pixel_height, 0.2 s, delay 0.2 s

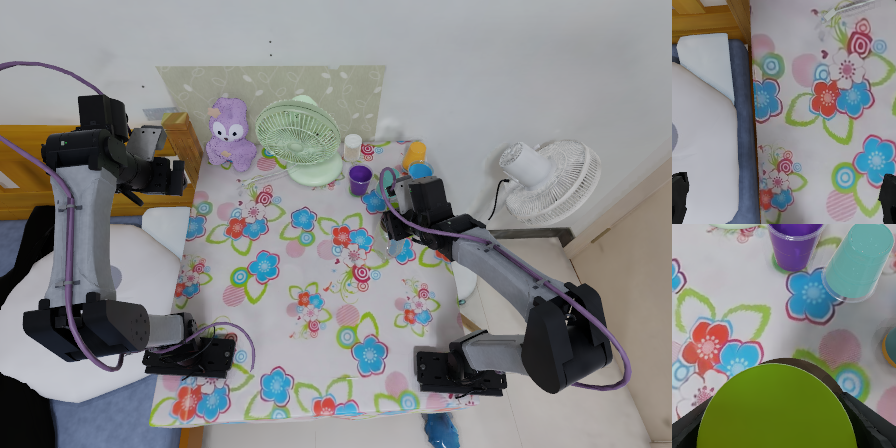R 163 742 491, -27 72 64, 92 0 39, 52. L -346 599 470, 1 88 48, 100 1 -3, 90. Camera 909, 2 85 53, 100 -3 0

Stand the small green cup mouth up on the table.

R393209214504511526499 L200191291532545492500
